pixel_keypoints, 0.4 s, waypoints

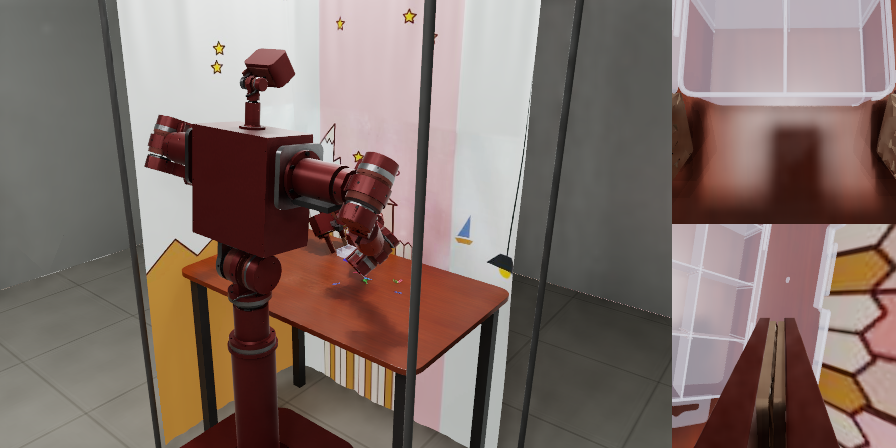R 100 53 2122, 13 49 86, 43 -81 40, 0. L 13 85 2214, 39 92 -4, -71 27 -65, 64. Camera 861, 0 -94 -34

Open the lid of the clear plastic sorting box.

R530494505532523505534517505 L491490500497539502510530498
